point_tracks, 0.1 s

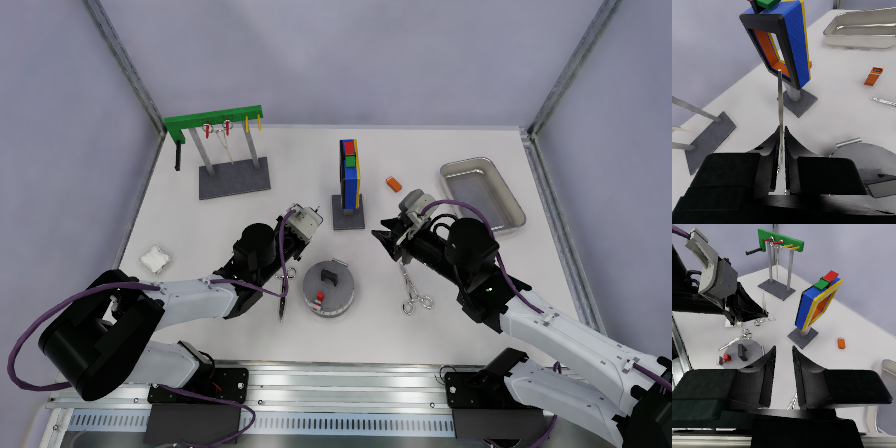R 89 8 741, -73 -49 47, 66 -68 32, 24. L -62 -1 844, 56 -59 58, 75 66 -4, 4. Camera 854, -1 -52 -85
0: (432.3, 260.6, 0.684)
1: (373.9, 235.6, 0.734)
2: (387.8, 220.5, 0.748)
10: (273.9, 257.4, 0.775)
11: (312.7, 227.0, 0.844)
12: (304.7, 219.8, 0.845)

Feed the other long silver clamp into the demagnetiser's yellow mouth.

0: (432.3, 260.6, 0.684)
1: (373.9, 235.6, 0.734)
2: (387.8, 220.6, 0.748)
10: (287.4, 263.5, 0.730)
11: (333.3, 229.6, 0.776)
12: (326.5, 223.3, 0.781)
